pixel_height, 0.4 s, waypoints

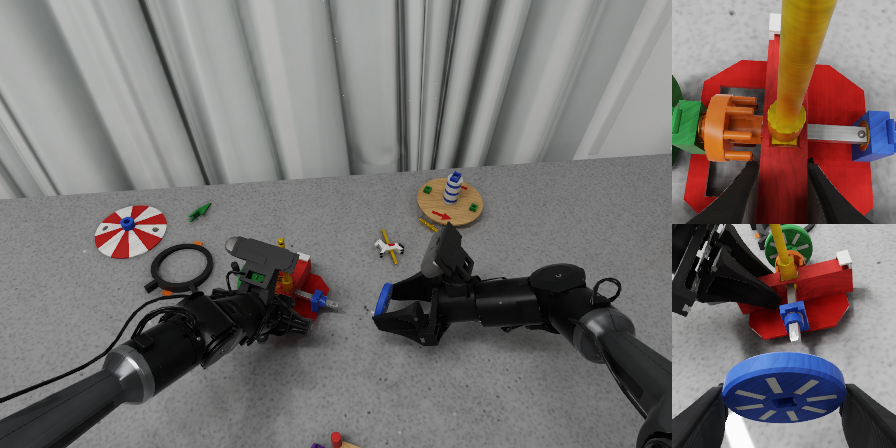R 76 572 354, -85 49 20, 36 26 90, 59. L -84 617 384, 24 76 60, 93 -1 -36, 22. Camera 654, 0 75 66, 100 0 0

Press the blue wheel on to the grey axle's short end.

R372307060504499500459 L280305037500500500478
